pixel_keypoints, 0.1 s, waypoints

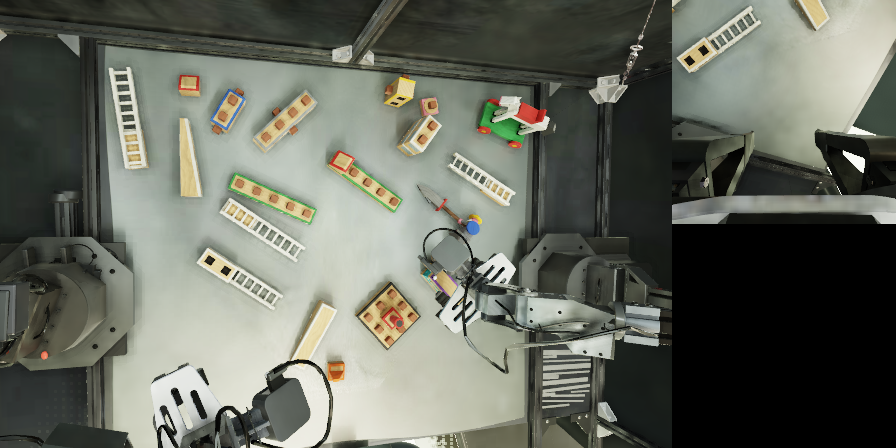R 219 115 737, -18 -4 98, -71 70 -10, 49. L -171 229 481, -25 9 96, 39 92 1, 54. Camera 711, 24 3 -97

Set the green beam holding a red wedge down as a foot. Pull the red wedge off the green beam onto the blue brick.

R650601431614549437603608444 L460695536482698530428666523
